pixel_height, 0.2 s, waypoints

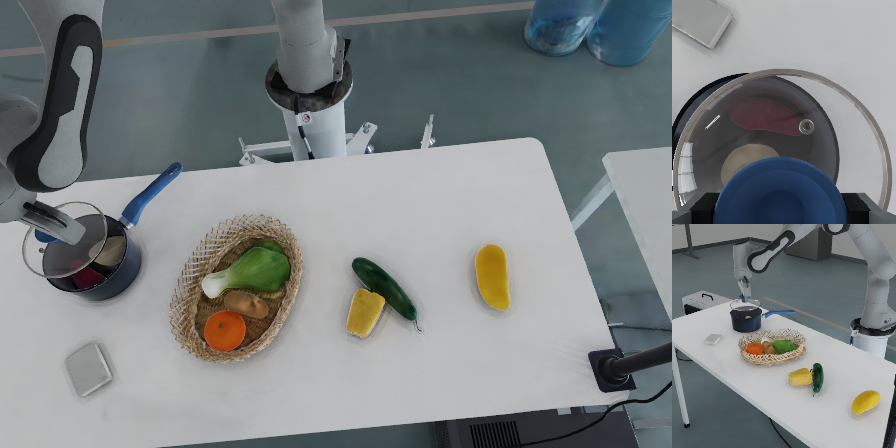R -576 734 371, 1 100 1, -92 0 40, 61. Camera 895, -5 89 45, 100 5 0

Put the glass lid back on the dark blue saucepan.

R055229163500500500495
